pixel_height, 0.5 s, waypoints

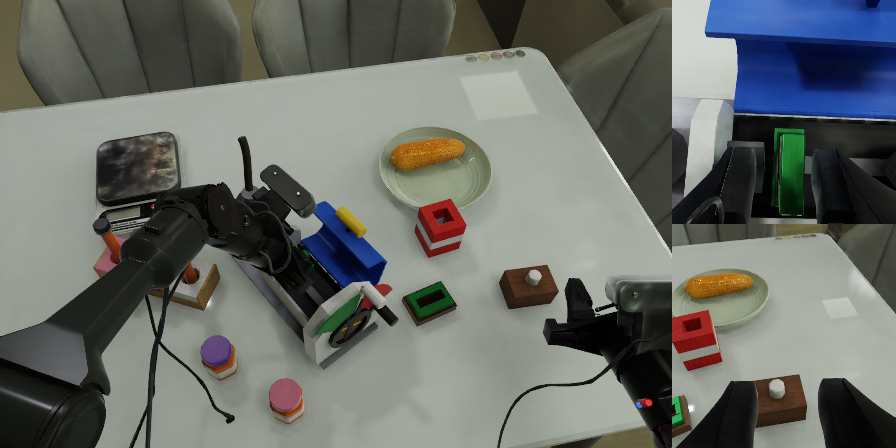R 298 559 303, 0 42 91, 100 0 0, 30. L -61 651 409, 39 87 31, 64 -2 -77, 26. Camera 743, 0 82 58, 100 0 0

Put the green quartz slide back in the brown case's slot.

R596291184500500500501 L300258081500501499501
